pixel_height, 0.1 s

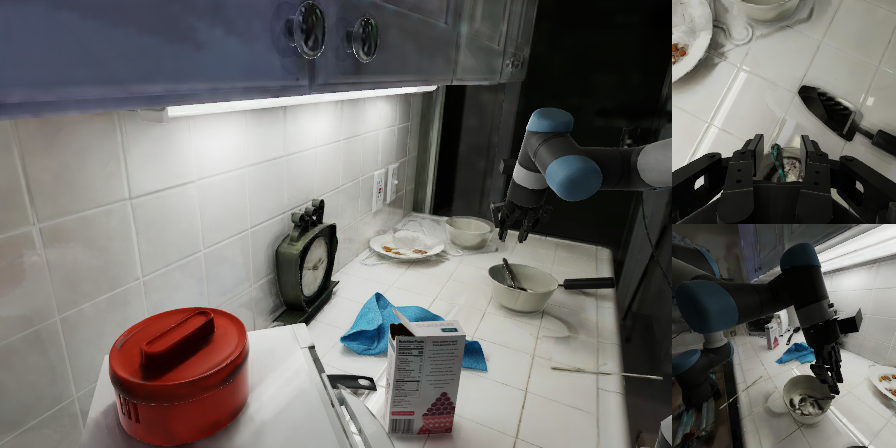R 419 360 937, 3 94 34, 100 0 -8, 34. Camera 500, 1 34 94, 100 -2 0

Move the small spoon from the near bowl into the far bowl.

R527247139503505500499
